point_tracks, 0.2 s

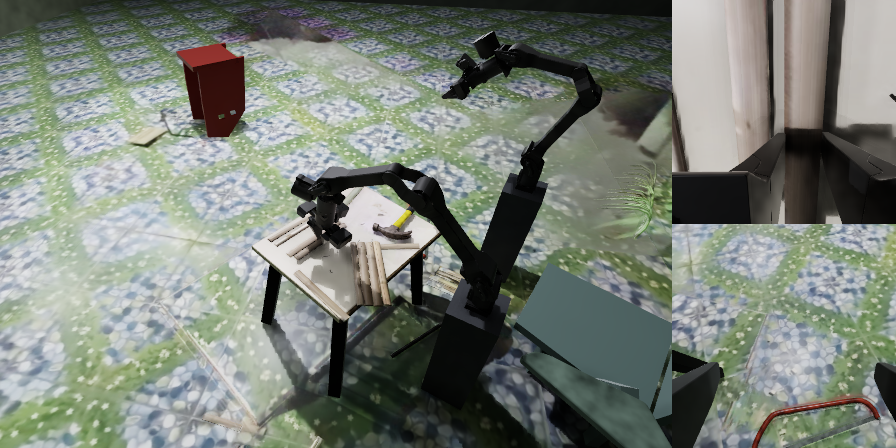R 404 -473 1373, -66 22 72, 50 -59 63, 86. L -45 45 1199, -12 65 75, 70 59 -40, 17. Camera 862, 0 -74 -67
0: (480.4, 74.7, 1.286)
1: (444.5, 97.1, 1.340)
2: (453.8, 86.0, 1.407)
10: (325.2, 212.7, 1.109)
11: (325.6, 242.3, 1.191)
12: (317.5, 235.0, 1.206)

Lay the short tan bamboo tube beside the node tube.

0: (480.5, 74.6, 1.287)
1: (444.5, 97.1, 1.339)
2: (453.8, 86.0, 1.407)
10: (325.4, 214.4, 1.114)
11: (325.3, 243.4, 1.197)
12: (318.0, 236.8, 1.211)
